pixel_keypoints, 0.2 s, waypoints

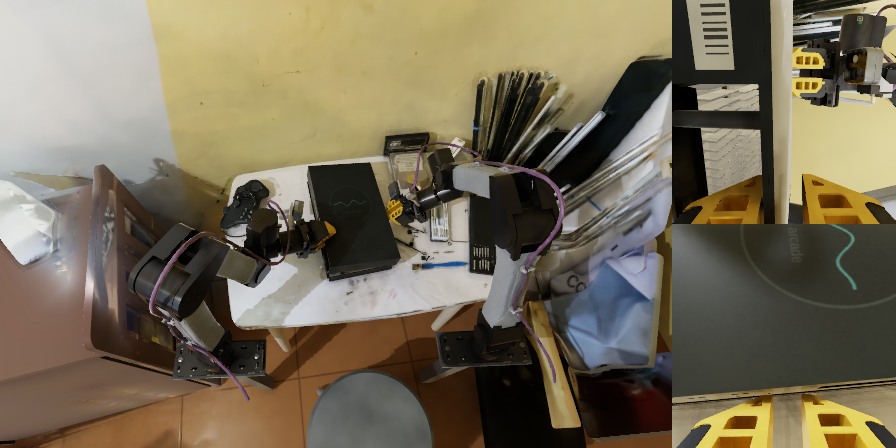R 145 -26 980, -83 36 43, -13 -87 47, 10. L -15 22 905, 90 -21 38, 23 -52 -82, 13. Camera 915, 0 -48 -88

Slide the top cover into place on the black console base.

R603457496563492494560473498 L444528488492507492489520499
